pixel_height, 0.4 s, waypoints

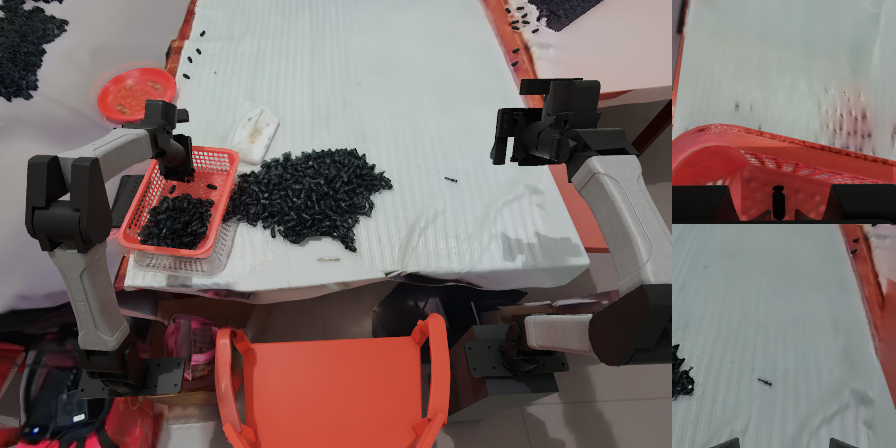R 351 620 541, -3 65 76, 100 1 3, 74. L -380 823 640, -4 87 49, 99 -1 11, 20. Camera 845, 0 85 52, 100 0 0

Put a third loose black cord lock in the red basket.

R512156225500500500500 L184162106496501500501
